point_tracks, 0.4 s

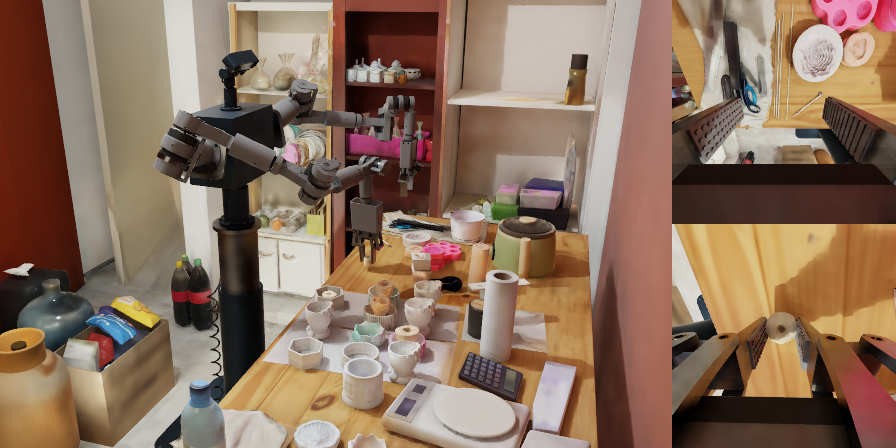R 104 109 2047, 5 91 42, 88 16 -45, 29. L 256 -113 2280, -1 94 35, -34 32 -88, 81. Camera 851, 0 -94 -34
0: (367.0, 224.1, 1.997)
1: (361.2, 256.2, 2.059)
2: (374.9, 259.0, 2.036)
10: (408.3, 160.5, 2.238)
11: (403.4, 196.8, 2.235)
12: (410.0, 189.0, 2.324)

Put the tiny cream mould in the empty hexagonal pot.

0: (367.8, 202.1, 1.971)
1: (364.7, 235.7, 2.028)
2: (373.0, 237.3, 2.015)
